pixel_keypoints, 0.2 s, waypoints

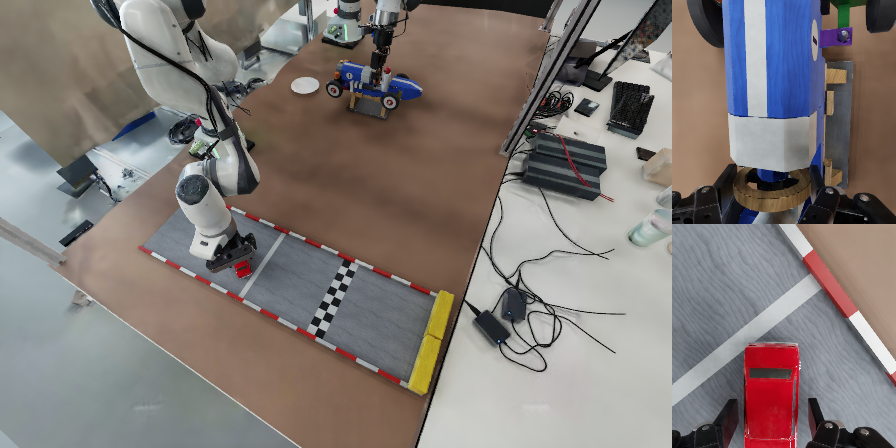R -300 112 941, 2 54 84, -89 39 -23, 62. L 168 -621 1264, -10 76 65, 40 -56 72, 63. Camera 869, -2 -56 -83

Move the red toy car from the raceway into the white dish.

R392526500419546501391564499 L546230500542277489538280511
